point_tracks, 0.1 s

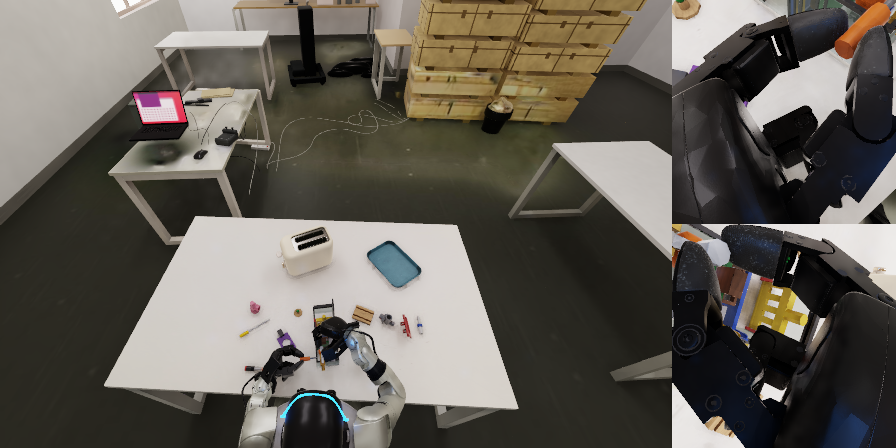R -47 424 931, -33 84 42, -78 -50 39, 10, tips 6 77 128, 5 95 124, -40 44 61. L -117 463 926, 99 -7 9, 11 58 -81, 11, tips -1 -78 128, -1 -93 130, -41 -42 56. Camera 1088, 0 -67 -74
0: (333.5, 323.3, 0.880)
1: (325.6, 350.3, 0.925)
2: (318.9, 344.4, 0.937)
3: (0.006, 0.077, 0.128)
4: (0.005, 0.095, 0.124)
5: (-0.040, 0.044, 0.061)
10: (266.2, 363.7, 0.916)
11: (301.9, 364.0, 0.914)
12: (301.8, 355.2, 0.939)
13: (-0.001, -0.078, 0.128)
14: (-0.001, -0.093, 0.130)
15: (-0.041, -0.042, 0.056)

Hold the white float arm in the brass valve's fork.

0: (333.5, 323.3, 0.880)
1: (324.4, 349.3, 0.927)
2: (320.0, 345.4, 0.935)
10: (267.9, 363.2, 0.916)
11: (303.6, 362.0, 0.918)
12: (303.5, 356.2, 0.934)
